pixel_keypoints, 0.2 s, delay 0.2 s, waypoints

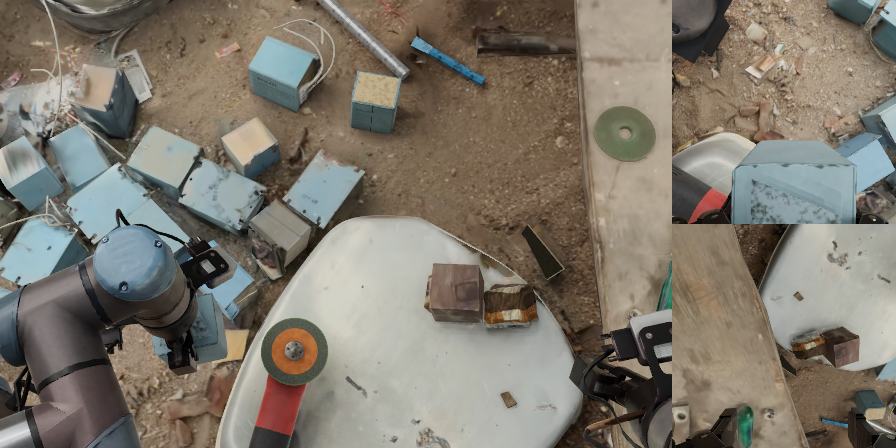R 320 161 789, 10 -11 99, -96 -28 7, 87. L -212 150 1029, -1 37 93, -22 -91 36, 75. Camera 1208, 0 -36 -93

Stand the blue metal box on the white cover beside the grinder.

L475682479475680475482737488
